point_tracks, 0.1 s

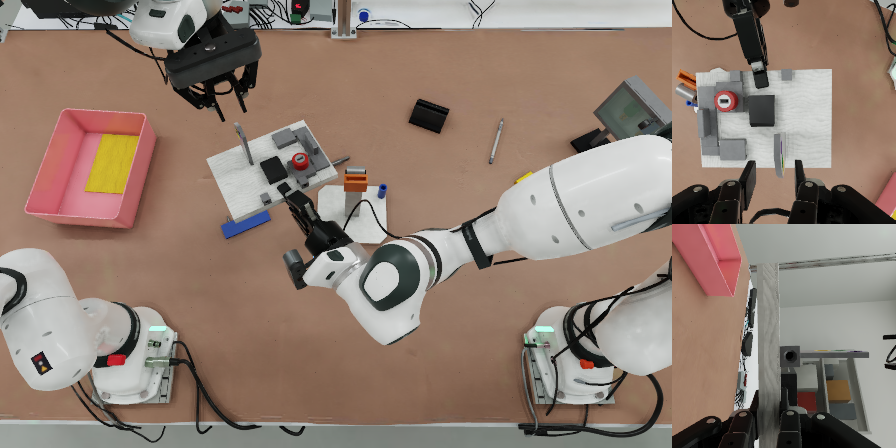R -100 -64 795, -61 -71 35, -2 -43 -90, 18. L -178 -195 680, 8 50 86, -89 42 -16, 36. Camera 1036, 0 -36 -93
0: (321.6, 235.3, 0.752)
1: (286.8, 196.4, 0.812)
2: (284.3, 186.7, 0.777)
10: (205.5, 46.6, 0.576)
11: (215.4, 115.1, 0.676)
12: (246.5, 102.7, 0.685)

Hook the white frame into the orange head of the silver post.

0: (319.2, 254.0, 0.718)
1: (285.8, 212.0, 0.781)
2: (283.9, 206.4, 0.764)
10: (205.1, 42.5, 0.576)
11: (215.4, 111.8, 0.675)
12: (246.2, 99.3, 0.684)
